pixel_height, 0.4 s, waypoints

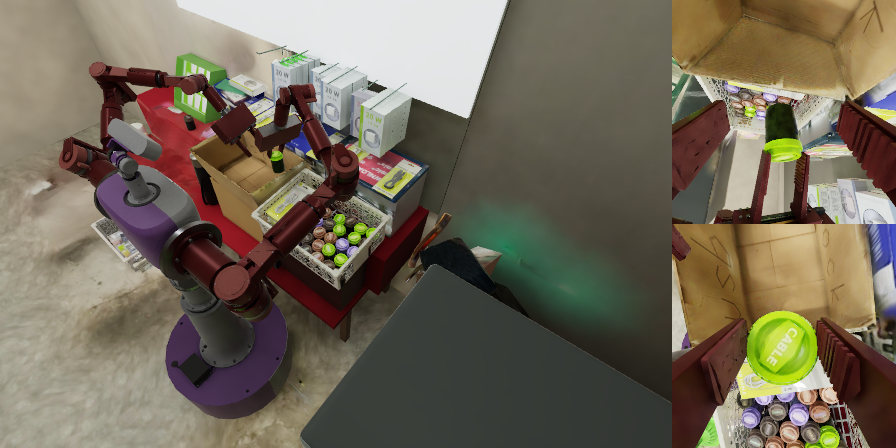R -229 830 1070, -25 93 27, 78 3 62, 43. L -316 845 1114, 57 76 -30, 47 0 88, 72. Camera 1137, 0 76 65, 100 0 0

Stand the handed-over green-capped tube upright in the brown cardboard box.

R267146326509471509489 L255148292500500500498
